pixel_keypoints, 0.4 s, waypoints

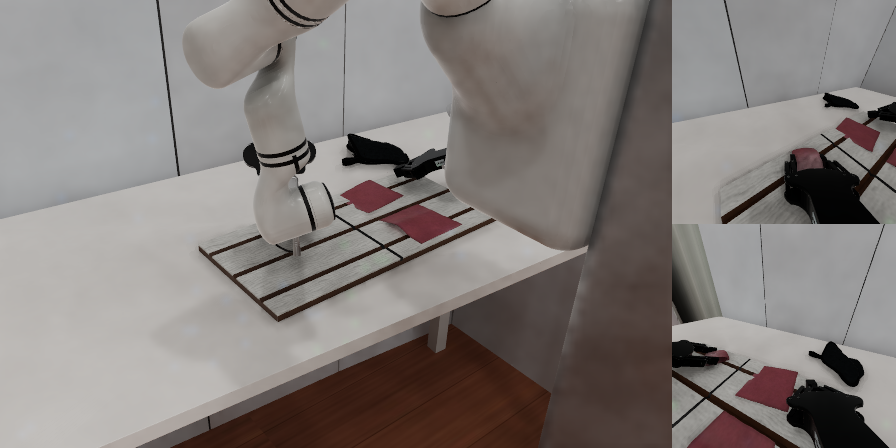R 121 -101 1232, -76 19 62, 48 -48 74, 0. L -83 -7 1088, -13 3 99, 99 -6 13, 48. Camera 576, 1 -86 -51

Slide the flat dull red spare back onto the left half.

R618397500561425500565418500 L416510462435511466398515466
